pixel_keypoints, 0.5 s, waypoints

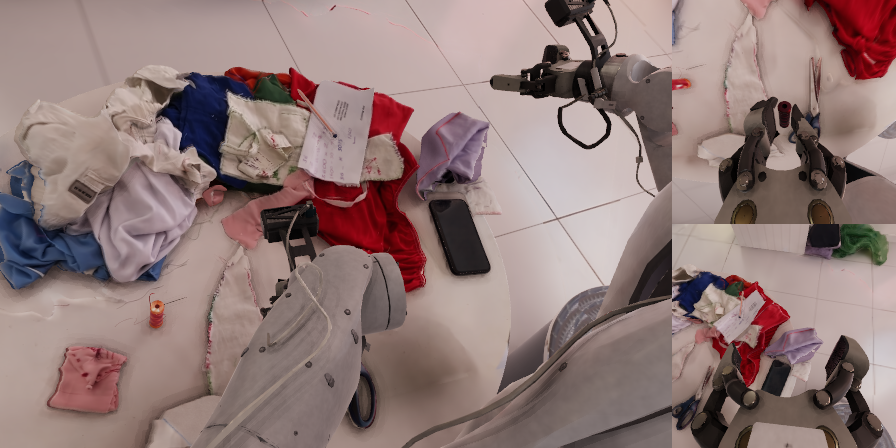R 277 -236 890, -63 -31 71, 77 -38 52, 121. L -48 105 794, -24 13 96, 95 -15 26, 16. Camera 822, 28 -51 -81

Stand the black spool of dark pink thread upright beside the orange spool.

L355754421371662421355662428
